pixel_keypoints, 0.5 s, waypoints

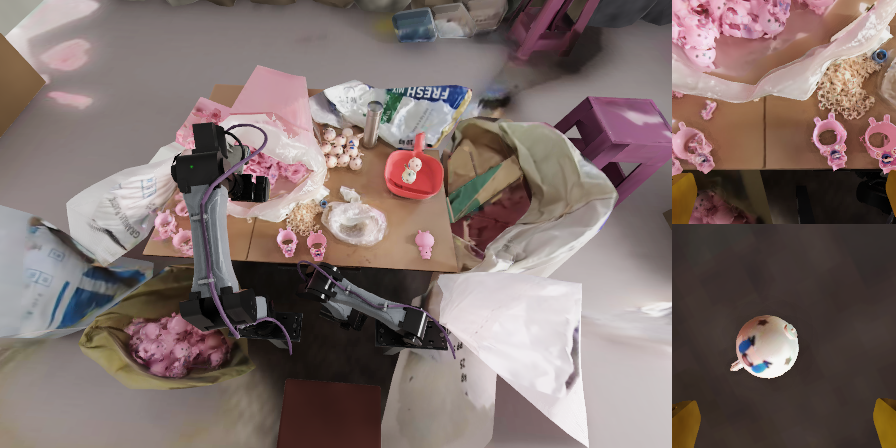R 55 363 1214, 8 16 98, 86 48 -15, 84. L -237 -86 751, 0 2 100, 100 5 0, 93. Camera 1336, 2 -49 -87

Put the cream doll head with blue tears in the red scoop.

R509636569499616562521639564 L390438500
